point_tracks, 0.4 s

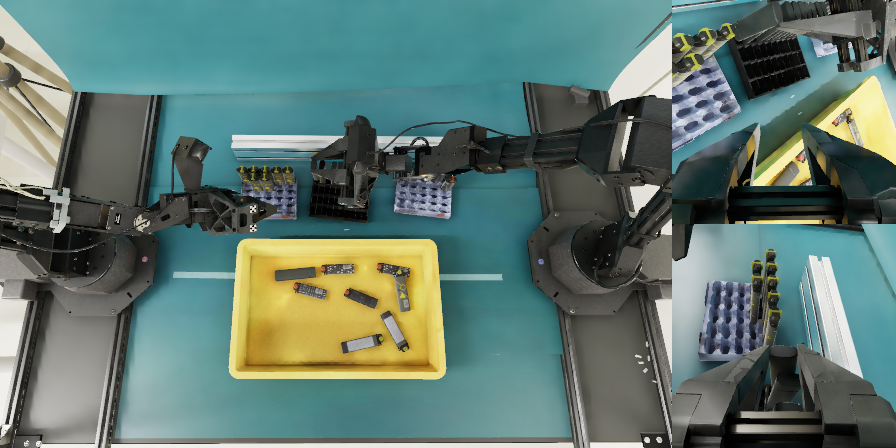R -36 -112 769, -91 -2 42, 8 -99 12, 20. L -125 -32 719, 75 -13 64, 66 21 -73, 31. Camera 806, 1 -29 -96
0: (377.4, 162.0, 0.718)
1: (316.0, 174.9, 0.766)
2: (317.8, 154.4, 0.771)
10: (199.2, 213.8, 0.642)
11: (273.2, 208.6, 0.701)
12: (257.7, 203.5, 0.738)

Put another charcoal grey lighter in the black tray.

0: (377.1, 163.3, 0.723)
1: (316.4, 172.3, 0.772)
2: (317.4, 159.9, 0.775)
10: (199.2, 213.8, 0.642)
11: (273.2, 208.7, 0.701)
12: (257.6, 203.5, 0.738)
